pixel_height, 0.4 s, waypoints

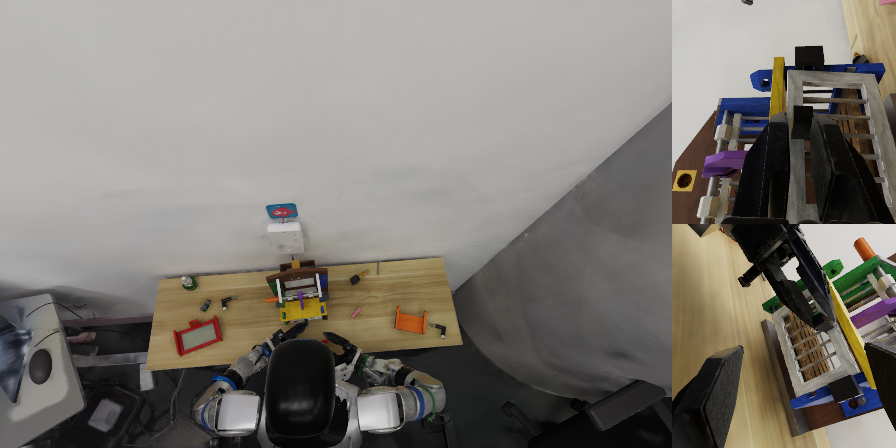R -12 1099 137, -88 9 47, 19 -83 53, 64. L -73 1095 185, 79 -5 61, -2 99 11, 10. Camera 1205, 2 90 43, 100 -2 0

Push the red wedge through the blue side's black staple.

R325343105500501500501 L305323114488499497490
